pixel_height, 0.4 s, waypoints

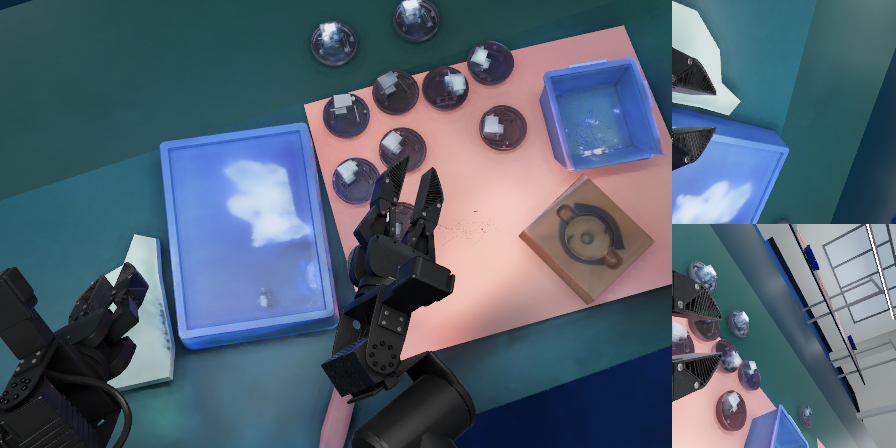R 99 930 311, 26 21 94, 87 36 -32, 31. L -246 907 176, 0 73 68, 87 -34 36, 31. Camera 1046, 0 97 26, 100 0 0

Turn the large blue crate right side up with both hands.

R304146122508495499498 L170250127494495518499
